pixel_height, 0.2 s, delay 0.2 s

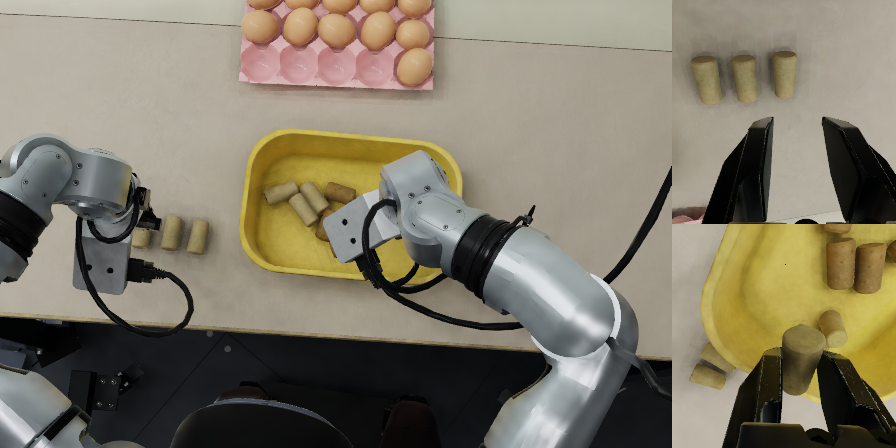R 89 814 211, 12 99 4, -39 1 92, 20. L -225 814 217, -11 99 9, -98 -12 13, 28. Camera 904, 0 97 25, 100 0 0

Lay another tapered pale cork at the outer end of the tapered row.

R443230091502486497487 L137213092500486498506
